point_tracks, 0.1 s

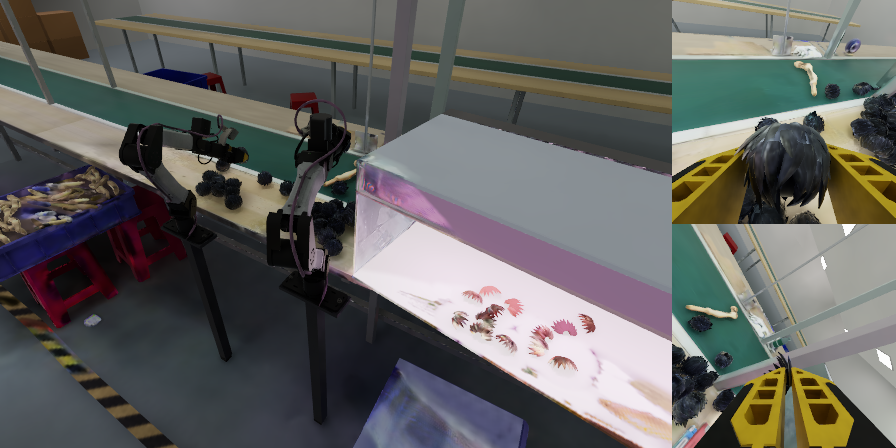R 23 -265 1096, 38 -47 80, 45 -66 -60, 5. L -380 -274 1452, 74 6 67, 63 31 -72, 62. Camera 825, 0 -80 -60
0: (328.0, 148.3, 1.000)
1: (341.8, 139.6, 1.104)
2: (345.6, 133.0, 1.089)
10: (212.2, 149.6, 1.372)
11: (245.8, 157.5, 1.423)
12: (236.8, 153.9, 1.482)

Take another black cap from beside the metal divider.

0: (320.4, 149.1, 1.037)
1: (330.9, 138.1, 1.139)
2: (333.3, 132.1, 1.126)
10: (211.7, 146.0, 1.364)
11: (245.1, 151.9, 1.420)
12: (237.0, 147.4, 1.469)
